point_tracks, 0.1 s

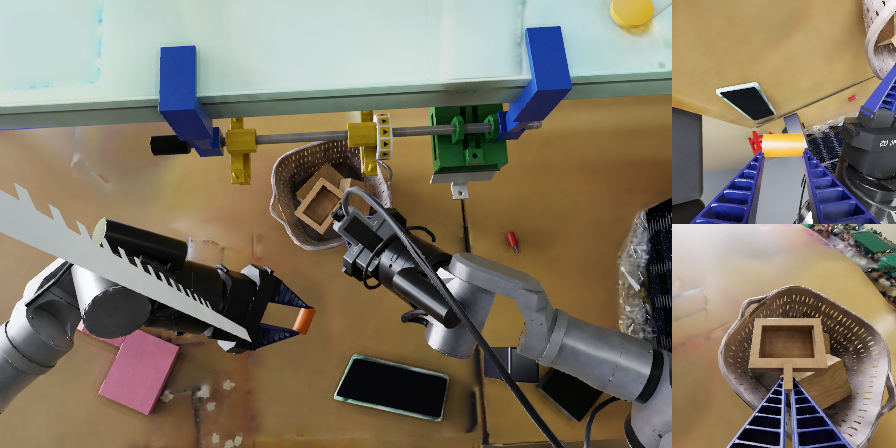R 13 -4 847, -57 -38 73, 60 -80 5, 8. L -57 139 739, 67 26 69, 37 -93 -1, 39. Camera 924, 0 -24 -97
0: (389.8, 251.7, 0.760)
1: (338.9, 228.1, 0.846)
2: (348.6, 215.1, 0.848)
10: (230.7, 306.7, 0.656)
11: (304.6, 299.9, 0.739)
12: (289.9, 337.0, 0.739)

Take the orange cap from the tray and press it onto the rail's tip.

0: (380.1, 240.7, 0.778)
1: (335.9, 216.9, 0.870)
2: (343.0, 207.8, 0.870)
10: (230.6, 306.8, 0.656)
11: (299.7, 312.2, 0.739)
12: (294.7, 324.8, 0.739)
